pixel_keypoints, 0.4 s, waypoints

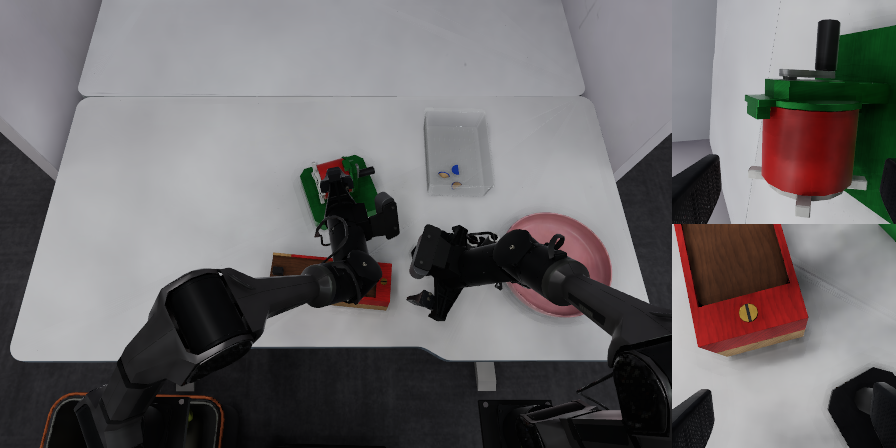R 150 92 823, -47 20 86, 33 -86 39, 86. L 6 -57 862, -11 -62 78, 17 76 63, 86. Camera 876, 0 -41 -91

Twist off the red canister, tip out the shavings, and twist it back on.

R633565500577621499592536501 L511503431508476443497398435
